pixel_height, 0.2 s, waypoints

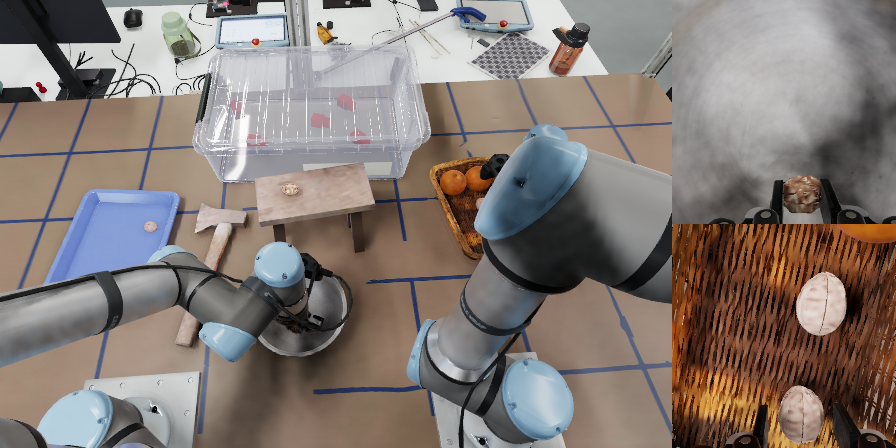R 409 895 541, 0 100 0, 90 0 44, 46. L -97 891 278, 0 100 0, 94 0 -34, 27. Camera 935, -1 85 52, 100 1 0

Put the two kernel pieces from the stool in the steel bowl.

R495228028500500500499 L296328026500500500515
